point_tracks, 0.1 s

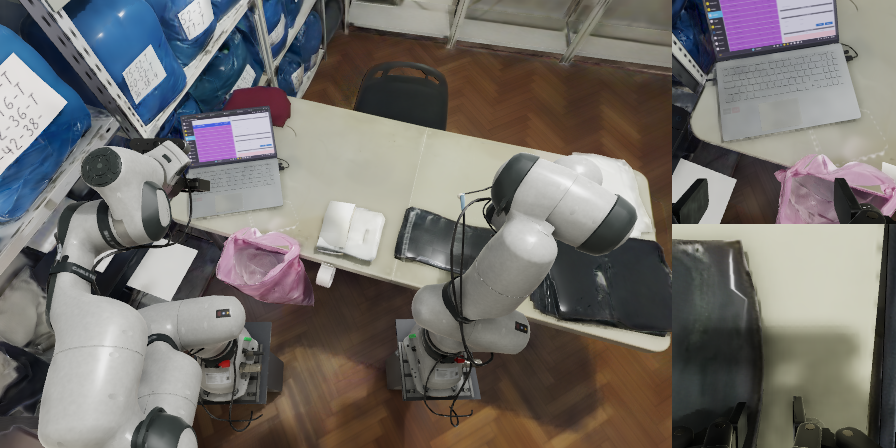R 600 127 1215, 1 47 89, 96 23 -13, 35. L -395 -96 923, -2 -1 100, 100 1 2, 89. Camera 1160, 0 -46 -89
0: (523.3, 246.4, 1.109)
1: (499.2, 258.4, 1.219)
2: (515.2, 262.2, 1.211)
10: (166.4, 183.1, 0.803)
11: (208.3, 188.3, 0.924)
12: (167.0, 187.9, 0.923)

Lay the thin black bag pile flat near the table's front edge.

0: (526.6, 242.3, 1.083)
1: (501.4, 254.8, 1.193)
2: (518.0, 258.8, 1.186)
